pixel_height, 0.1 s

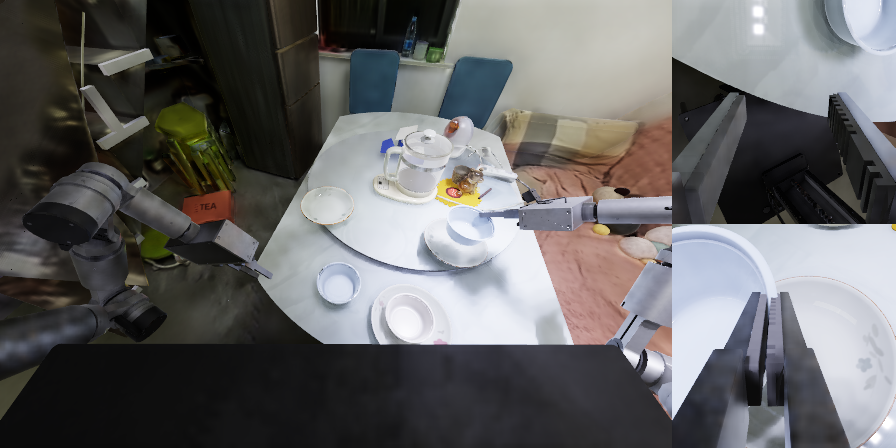R 387 435 396, -54 64 55, 83 28 49, 2. L -171 472 246, 47 88 1, 86 -45 -23, 36. Base. Head 0 50. Camera 622, 0 77 64, 100 0 0

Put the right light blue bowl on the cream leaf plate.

R469205178498506508498 L261274151500500500501 B500500499
